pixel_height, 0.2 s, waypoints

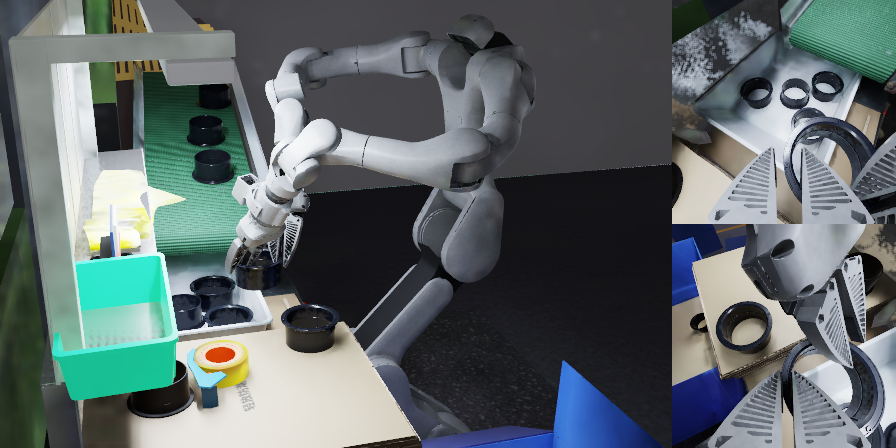R -123 683 1630, -6 87 -49, -98 2 17, 11. L -216 681 1601, -41 82 40, 70 0 71, 35. Camera 945, 0 34 94, 100 0 0

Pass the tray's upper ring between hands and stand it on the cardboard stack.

R281261262500500500489 L238266261500500500465
